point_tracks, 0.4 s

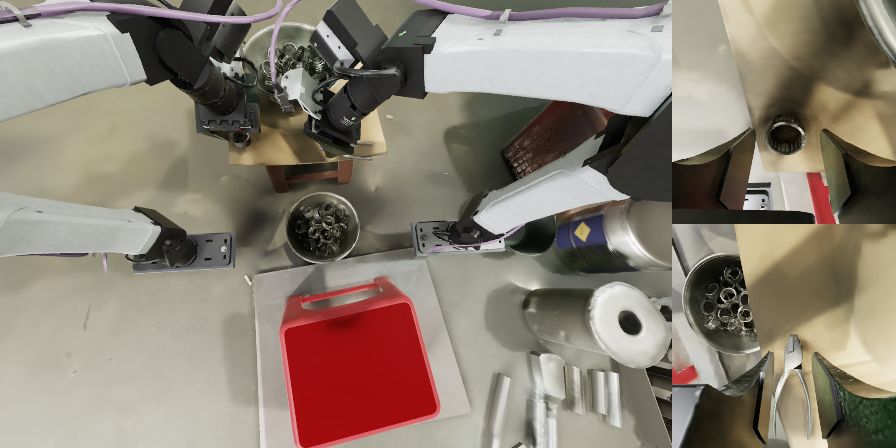R -14 -164 507, -57 18 81, 6 -97 25, 34. L -198 -187 501, -5 -12 99, 100 -1 5, 59. Camera 740, 4 -25 -97
0: (368.0, 114.3, 0.410)
1: (328.6, 156.8, 0.500)
2: (330.2, 134.1, 0.514)
10: (214.2, 114.5, 0.382)
11: (259.7, 133.7, 0.503)
12: (221.0, 133.4, 0.500)

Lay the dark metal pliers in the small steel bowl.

0: (369.2, 113.5, 0.407)
1: (329.4, 149.1, 0.501)
2: (329.9, 140.5, 0.506)
10: (213.0, 113.9, 0.379)
11: (251.5, 132.7, 0.499)
12: (228.2, 132.5, 0.497)
